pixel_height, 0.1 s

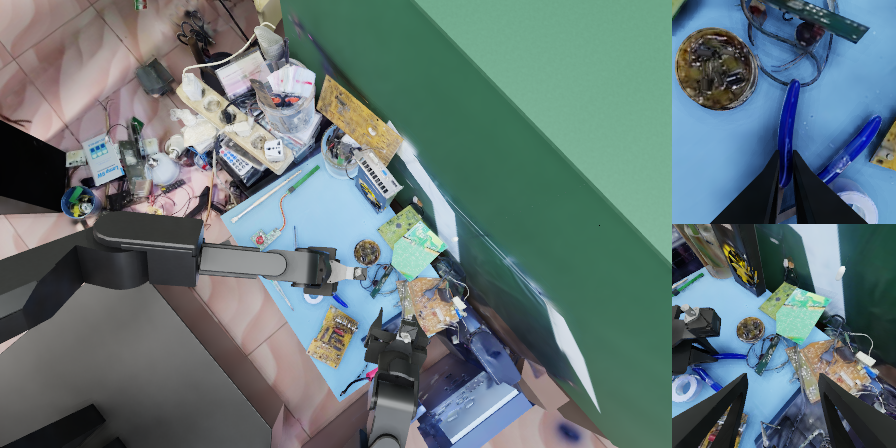R 121 785 -58, 16 64 75, 98 0 -21, 61. L -3 914 33, 35 94 -2, -9 1 -100, 11. Camera 933, 0 99 16, 100 0 0

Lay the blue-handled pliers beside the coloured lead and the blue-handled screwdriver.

R397317148500500500499 L334272043500500500489
